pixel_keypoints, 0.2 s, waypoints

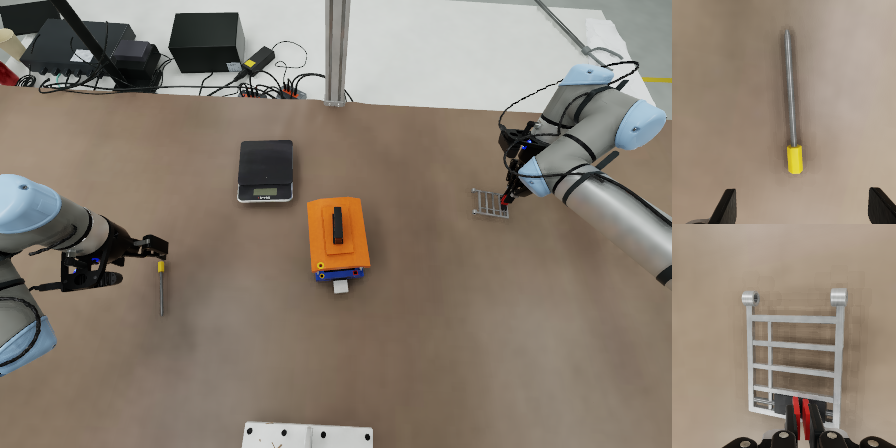R 467 -72 786, -11 71 70, 12 -69 72, 12. L -434 80 658, -4 36 93, -99 14 -10, 88. Camera 725, 3 -40 -92

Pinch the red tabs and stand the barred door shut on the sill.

R699401492674462498672455488 L274529500
